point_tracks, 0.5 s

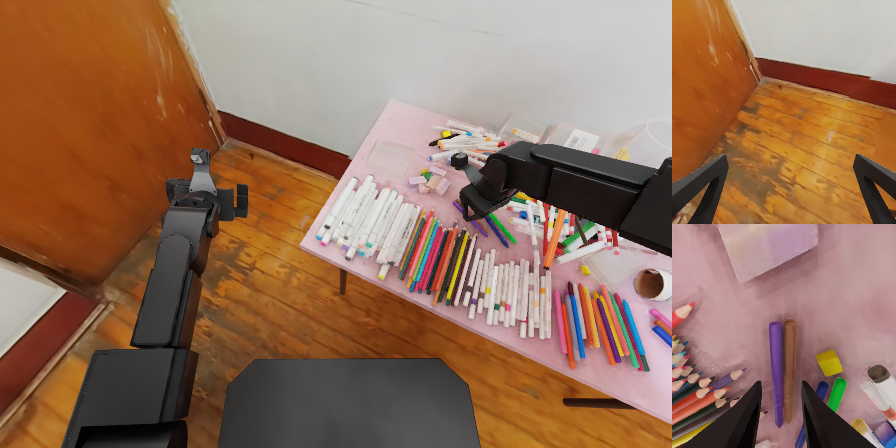R 309 -23 673, 0 50 87, 86 -44 25, 31. L -253 -79 634, -10 -47 87, 99 6 15, 99. Base. Camera 594, 0 -50 -87
0: (497.8, 180.2, 0.569)
1: (464.5, 218.6, 0.666)
2: (481.4, 208.7, 0.679)
10: (200.0, 211.7, 0.529)
11: (245.7, 189.2, 0.643)
12: (187.1, 184.7, 0.625)
base: (0.000, 0.000, 0.000)

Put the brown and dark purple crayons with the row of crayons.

0: (496.0, 182.8, 0.576)
1: (463.0, 220.6, 0.673)
2: (480.3, 210.5, 0.687)
